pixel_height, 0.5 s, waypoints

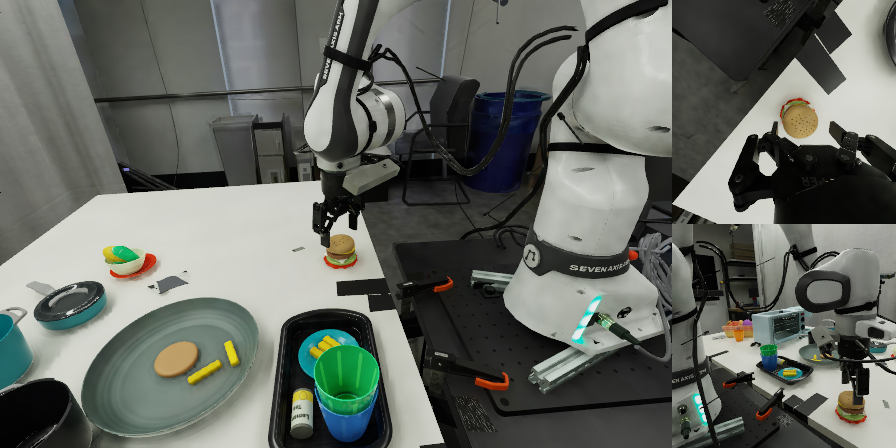R -5 384 639, -1 100 -1, -66 -2 -75, 88. Camera 449, -2 48 88, 100 4 0

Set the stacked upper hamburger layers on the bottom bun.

R341258006501499499499
